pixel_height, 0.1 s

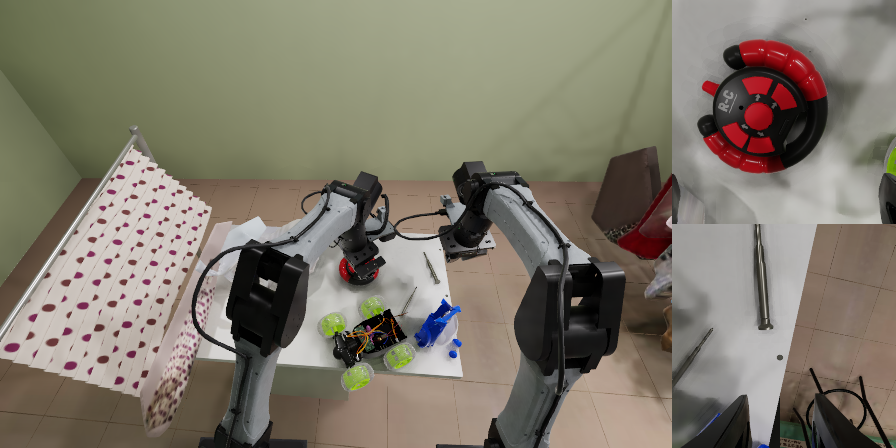R 264 656 466, -1 99 12, 99 -1 14, 33. L 41 690 485, 13 98 15, 53 6 -85, 97. Camera 788, -1 76 65, 100 1 0

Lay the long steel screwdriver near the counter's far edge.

R439253086491497500499 L347272125494447494501
